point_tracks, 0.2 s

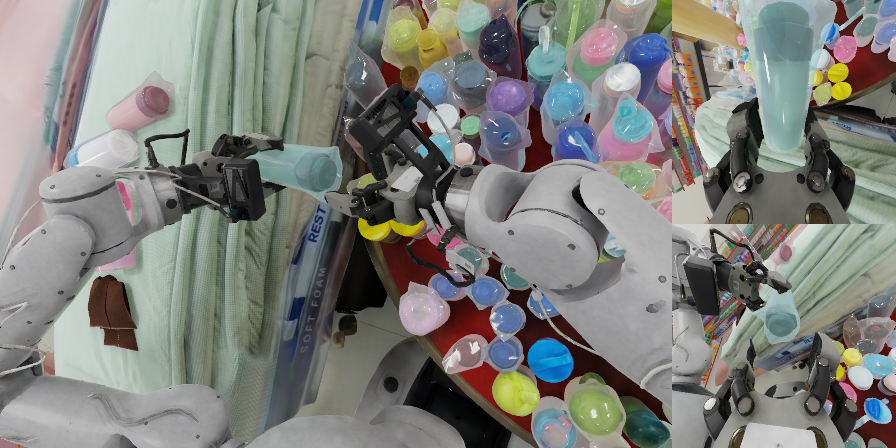R 16 -58 524, -75 -23 62, 59 -66 47, 78. L -83 -87 600, 82 -32 47, 9 89 45, 53. Camera 977, -44 -16 -88
0: (435.1, 195.9, 0.449)
1: (325.6, 203.0, 0.501)
2: (370.7, 155.1, 0.547)
10: (196.2, 186.6, 0.543)
11: (282.1, 186.8, 0.616)
12: (274.1, 138.2, 0.583)

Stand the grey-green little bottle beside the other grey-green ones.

0: (425.1, 193.8, 0.455)
1: (317.6, 201.1, 0.506)
2: (363.0, 153.5, 0.552)
10: (196.2, 186.4, 0.544)
11: (281.1, 181.4, 0.613)
12: (275.0, 144.0, 0.588)
